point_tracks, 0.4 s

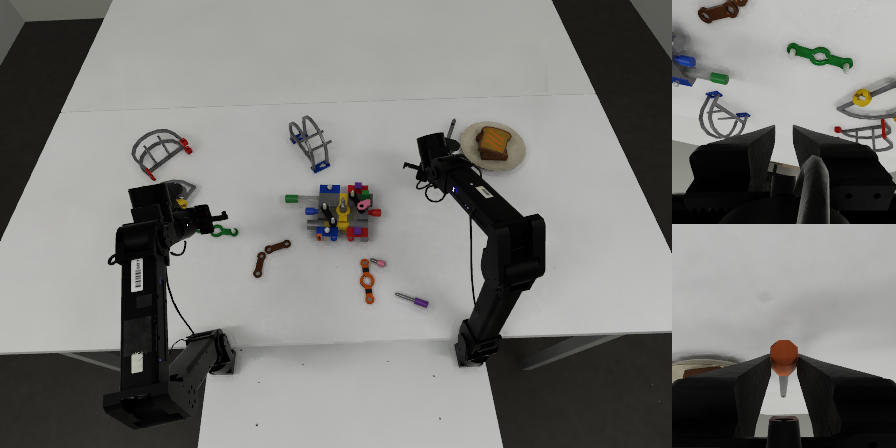R 274 -136 1050, 24 -12 96, -93 -30 20, 22. L -292 -16 857, 14 -20 97, -98 14 17, 17. Camera 908, -2 -49 -87
0: (437.0, 173.7, 0.934)
1: (444.1, 176.2, 1.046)
2: (429.1, 171.9, 1.054)
10: (175.4, 228.2, 0.741)
11: (197.3, 218.1, 0.861)
12: (212.5, 215.8, 0.854)

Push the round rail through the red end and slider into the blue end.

0: (438.1, 173.2, 0.931)
1: (441.2, 174.1, 1.045)
2: (433.9, 172.1, 1.049)
10: (175.3, 228.3, 0.741)
11: (197.1, 218.2, 0.861)
12: (212.7, 215.8, 0.854)
